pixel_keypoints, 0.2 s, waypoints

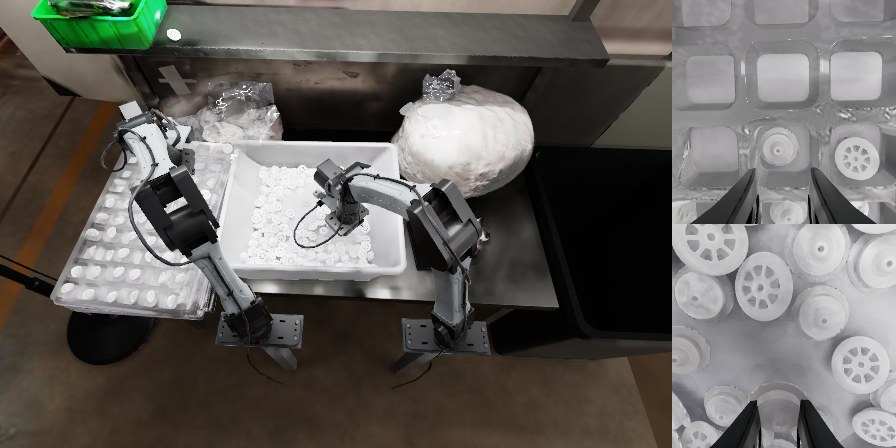R 25 16 963, -4 45 89, 74 -59 33, 20. L -405 -145 944, 2 15 99, 99 11 -3, 26. Camera 901, 0 -48 -88

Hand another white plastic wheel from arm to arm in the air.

R517459467505501465513492466 L332397472361417476347414476
